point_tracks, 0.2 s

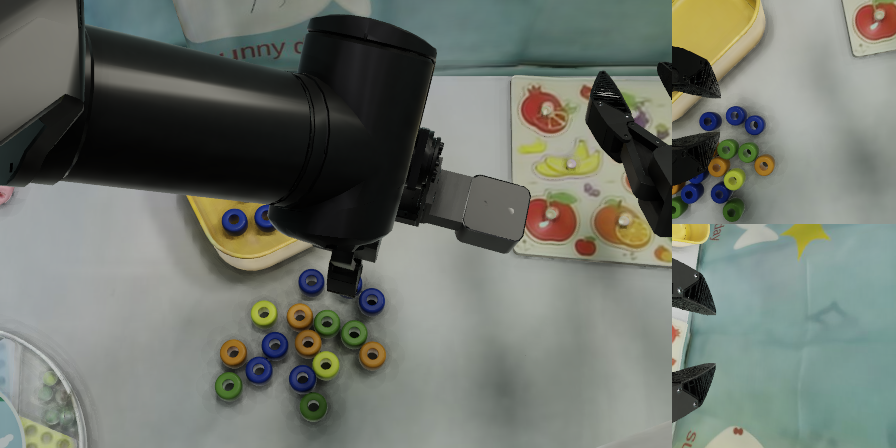R 261 -130 733, -15 -73 66, 99 -15 6, 49. L 17 35 816, 0 37 93, -27 90 -36, 34. Camera 859, 0 -37 -93
0: (692.6, 170.7, 0.653)
1: (595.4, 81.4, 0.731)
2: (672.1, 70.6, 0.735)
10: (355.7, 213.4, 0.705)
11: (345.8, 285.8, 0.807)
12: (360.3, 235.4, 0.826)

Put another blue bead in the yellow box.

0: (692.8, 170.5, 0.653)
1: (595.4, 81.3, 0.731)
2: (672.2, 70.5, 0.735)
10: (354.9, 226.6, 0.730)
11: (345.5, 295.3, 0.832)
12: (359.5, 245.8, 0.851)
